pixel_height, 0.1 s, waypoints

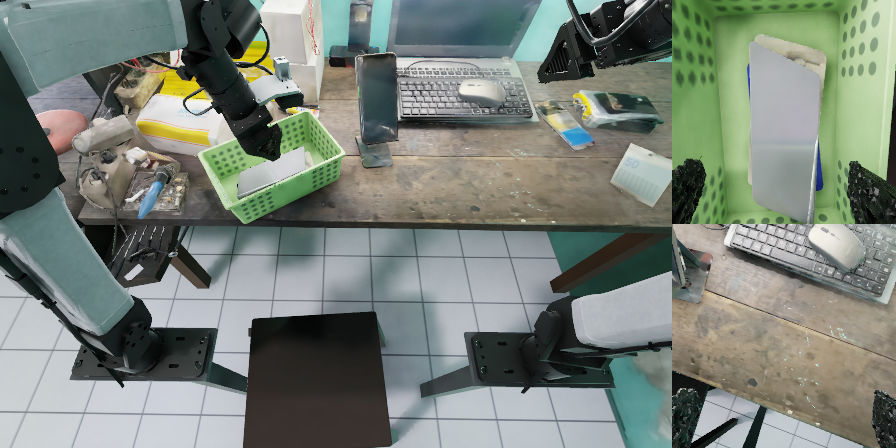R 326 273 413, -16 87 47, 95 0 32, 94. L -131 433 434, 24 96 11, 48 -2 -88, 80. Camera 548, 0 86 51, 100 0 0

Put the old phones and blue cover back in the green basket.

R575066276500500500501 L245117186501500499500
